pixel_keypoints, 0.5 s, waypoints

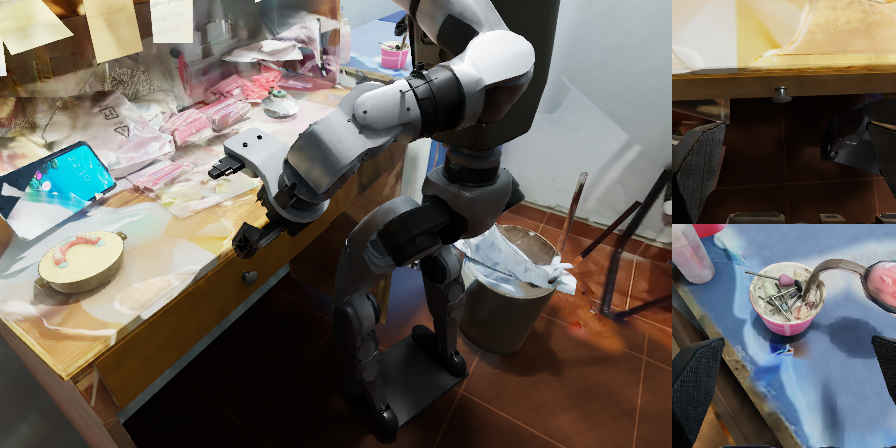R 174 -429 933, -27 -4 96, 95 -20 26, 82. L -85 4 511, -44 40 80, 61 -52 60, 82. Camera 467, 0 -79 -62

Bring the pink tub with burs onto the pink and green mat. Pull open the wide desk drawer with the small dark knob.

R596175503550215506592210502 L472451471459498474402570460
